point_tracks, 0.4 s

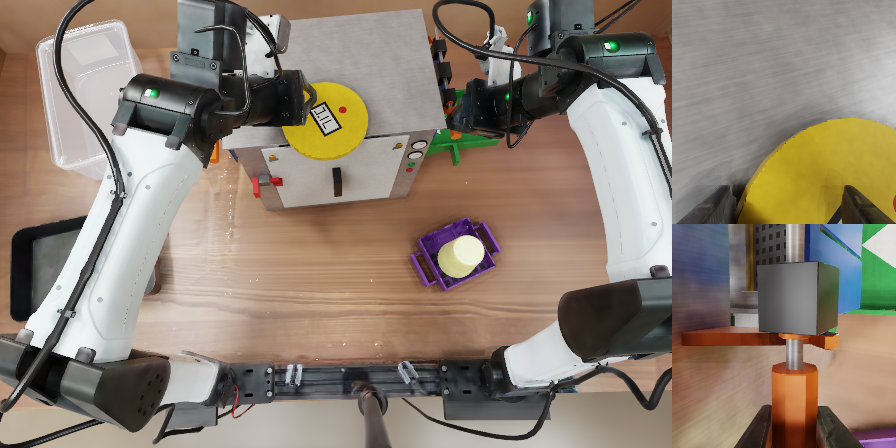R 190 -160 612, -42 0 91, 91 2 42, 16. L -56 -185 563, 46 -31 83, 89 12 -44, 44. Camera 783, -1 -30 -96
0: (521.5, 100.8, 0.503)
1: (447.7, 121.0, 0.605)
2: (465.2, 124.0, 0.620)
10: (243.1, 100.8, 0.464)
11: (316.5, 95.9, 0.549)
12: (279.4, 97.1, 0.577)

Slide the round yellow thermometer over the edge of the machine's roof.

0: (518.3, 101.3, 0.514)
1: (450.2, 124.0, 0.619)
2: (459.9, 125.8, 0.627)
10: (223.3, 70.6, 0.438)
11: (303.4, 69.7, 0.523)
12: (265.3, 72.2, 0.552)
